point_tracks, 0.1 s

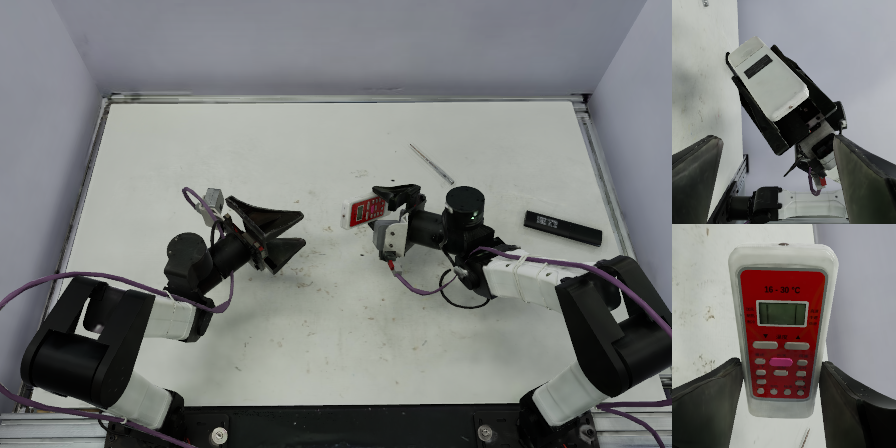R 71 -29 956, -88 -25 41, 9 -92 -38, 54. L -71 9 904, 73 -58 36, 1 -52 -85, 85. Camera 947, 0 -51 -86
0: (439.7, 224.6, 0.907)
1: (373.3, 226.8, 0.969)
2: (378.1, 188.4, 0.942)
10: (237.9, 272.2, 0.861)
11: (292.3, 212.5, 0.859)
12: (296.1, 244.1, 0.949)

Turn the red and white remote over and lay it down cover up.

0: (426.2, 217.1, 0.916)
1: (358.8, 215.6, 0.961)
2: (359.7, 192.6, 0.931)
10: (237.9, 272.2, 0.861)
11: (292.4, 212.6, 0.860)
12: (296.1, 244.0, 0.948)
